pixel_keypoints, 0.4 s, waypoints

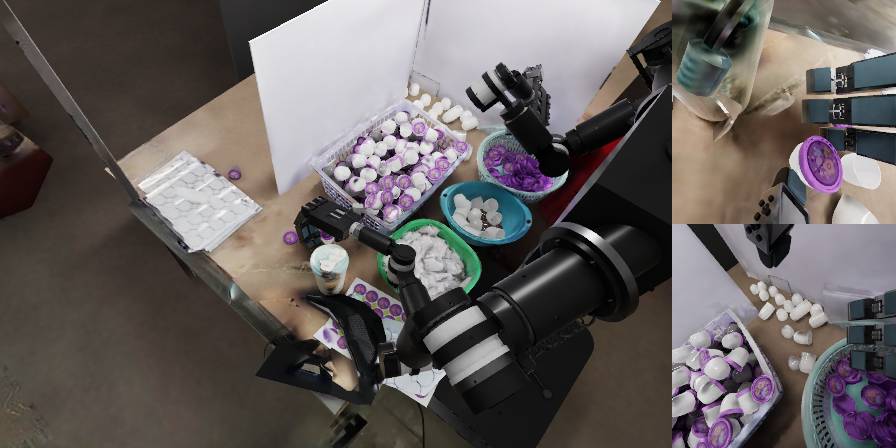R 518 -393 1333, -71 -13 69, -43 -69 -57, 101, tips -112 -45 143, -149 -159 136, -124 -181 135, -99 -201 127. L -27 43 1322, -8 75 65, -100 -4 -7, 26, tips -112 65 131, -110 114 128, -71 114 125, -50 134 119. Camera 1208, 0 -51 -86

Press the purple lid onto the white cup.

R699310494661335490655291488t500500500i501501500 L494472491486517492498518491t500499500i500500500m500500500r501499499
